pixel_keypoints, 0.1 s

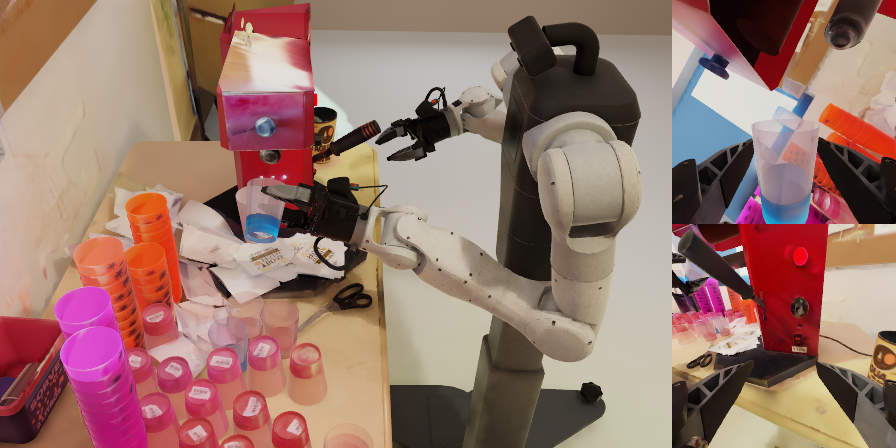R 125 -180 1586, -91 40 -11, -34 -56 76, 80. L -121 -39 1133, -96 -27 -6, -16 37 91, 67. Camera 965, 0 -80 -60

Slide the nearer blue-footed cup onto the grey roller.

L492469532427457525433417544
